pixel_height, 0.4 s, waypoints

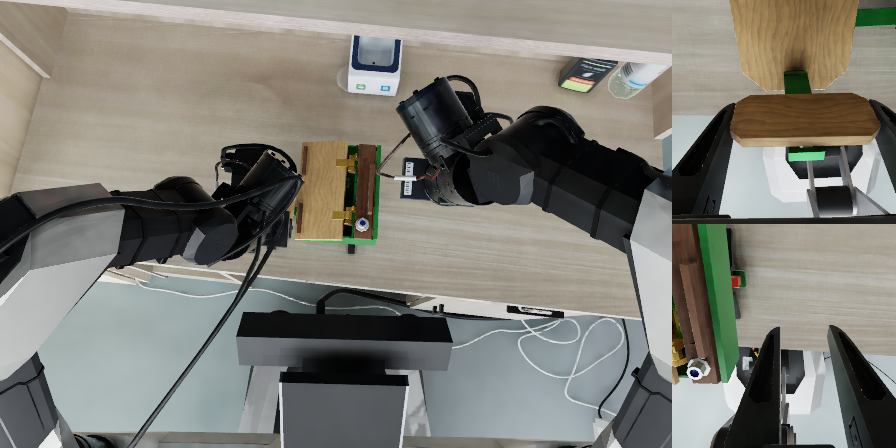R 130 604 200, -2 96 28, 100 4 -6, 27. L -114 685 165, 3 96 29, 100 -1 -8, 75. Camera 830, 0 97 23, 100 0 0

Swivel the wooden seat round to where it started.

R433183226500500500501 L257222146500507500459
